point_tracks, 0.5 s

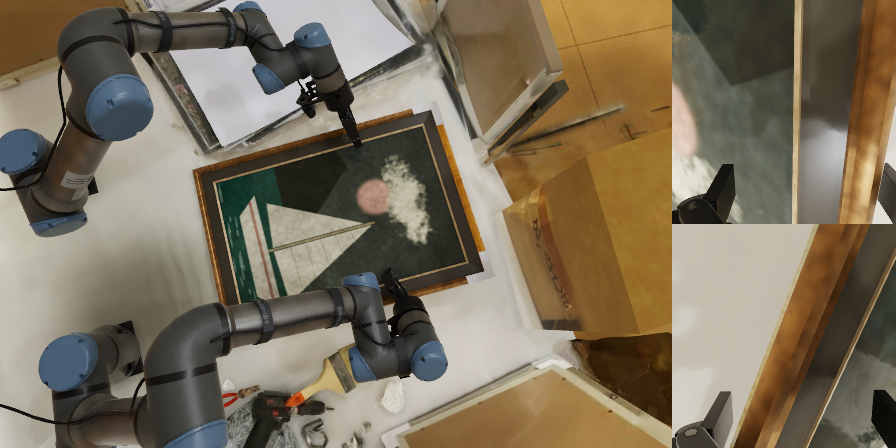R 157 149 1263, -11 -42 90, -59 -70 -40, 86. L 54 -232 1331, 36 65 67, -17 -66 74, 86. Camera 1315, 0 -19 -98
0: (408.4, 309.5, 1.155)
1: (408.2, 295.6, 1.285)
2: (386.1, 268.4, 1.242)
10: (340.0, 101.6, 1.251)
11: (352.2, 127.9, 1.370)
12: (359.9, 148.7, 1.292)

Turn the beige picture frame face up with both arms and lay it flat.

0: (409.0, 306.9, 1.160)
1: (408.1, 295.5, 1.290)
2: (387.7, 266.7, 1.250)
10: (341.3, 104.2, 1.257)
11: (352.4, 128.9, 1.377)
12: (360.6, 150.7, 1.302)
